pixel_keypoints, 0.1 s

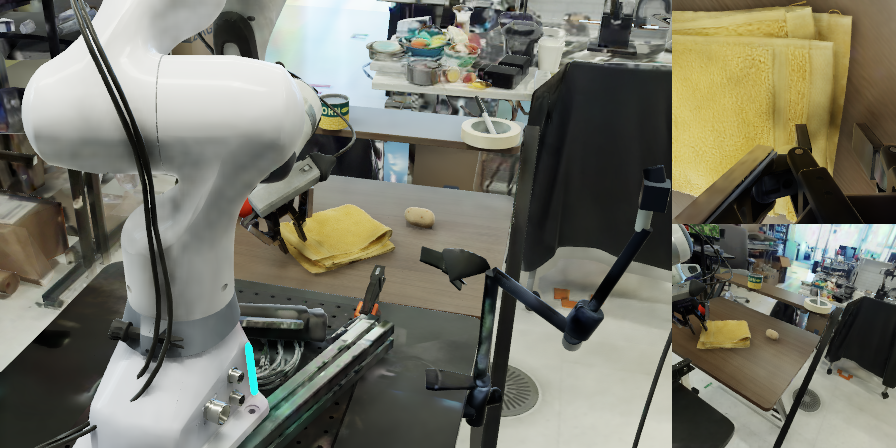R -77 30 1416, 28 74 61, -79 54 -29, 36. Camera 732, 0 -88 -48

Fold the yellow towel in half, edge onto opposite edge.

R434450502468516502445539503
